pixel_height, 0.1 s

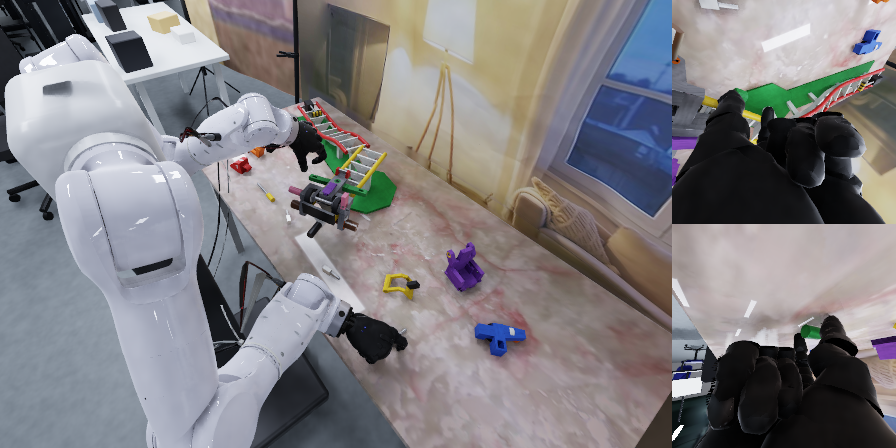R 132 759 300, 57 71 42, -59 -1 81, 26, tips -15 -133 179, -13 -171 183, -18 -134 104, -4 -136 98, 14 -135 95. L -77 578 743, 13 96 -23, 56 12 82, 32, tips 7 133 196, 9 175 184, 1 131 108, 14 131 99, 30 132 94. Camera 773, 0 75 66, 100 0 0

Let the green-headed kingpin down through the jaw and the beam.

R391339014500499499476t505494497i504507496l500500500 L309165194500500500502t500500500i500500500
